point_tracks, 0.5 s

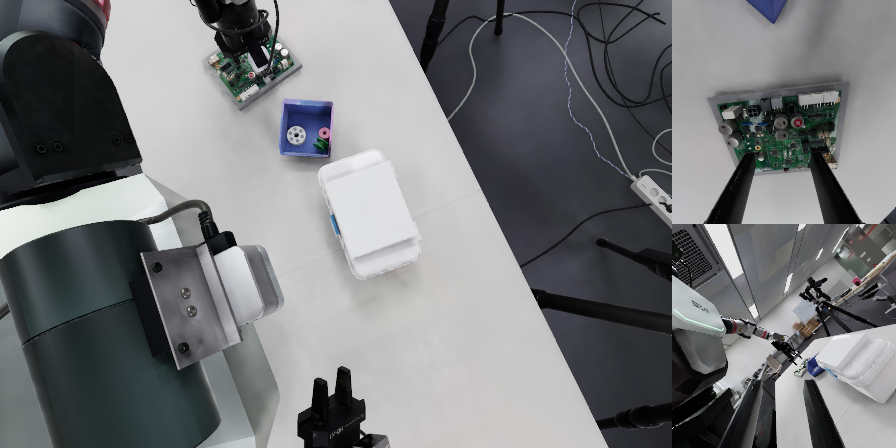R -7 248 626, 1 -99 -10, 68 -7 73, 42. L -203 -403 915, -1 15 99, -85 51 -9, 58. Camera 918, 0 -15 -99
0: (331.2, 450.7, 0.639)
1: (317.8, 387.3, 0.604)
2: (344.6, 373.4, 0.649)
10: (236.2, 15.6, 0.796)
11: (234.2, 58.6, 0.911)
12: (263.4, 42.7, 0.918)

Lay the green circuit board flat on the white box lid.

0: (331.1, 450.8, 0.639)
1: (317.6, 387.4, 0.604)
2: (344.6, 373.4, 0.649)
10: (239.6, 20.8, 0.806)
11: (242.2, 59.9, 0.922)
12: (261.1, 49.7, 0.927)
